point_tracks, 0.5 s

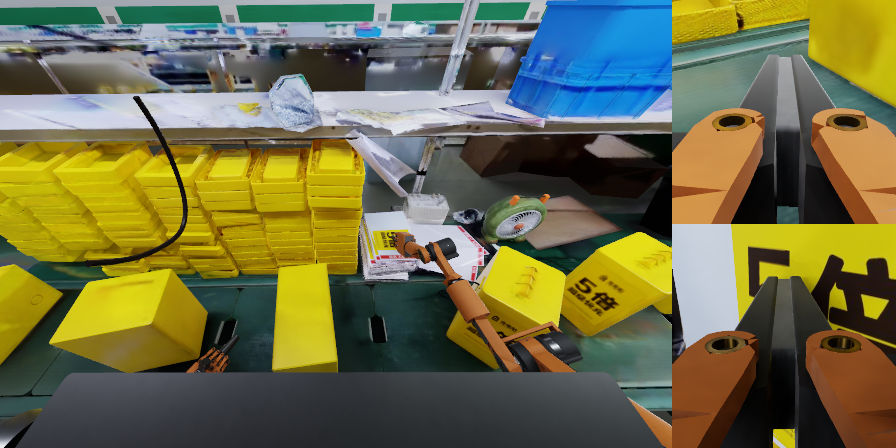R 261 61 1010, -1 -10 99, 3 99 10, 0. L -346 396 777, 43 -47 77, 90 31 -31, 0. Base. Camera 921, -1 -71 -70
0: (403.1, 242.8, 0.891)
1: (394.8, 235.6, 1.009)
2: (394.8, 240.1, 1.011)
10: (203.6, 374.7, 0.684)
11: (236.7, 341.6, 0.774)
12: (232.2, 338.8, 0.780)
base: (0.000, 0.000, 0.000)

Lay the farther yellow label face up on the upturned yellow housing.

0: (402.8, 247.6, 0.874)
1: (394.4, 239.7, 0.992)
2: (394.4, 244.2, 0.994)
10: (203.6, 374.7, 0.684)
11: (236.7, 341.6, 0.774)
12: (232.3, 338.8, 0.780)
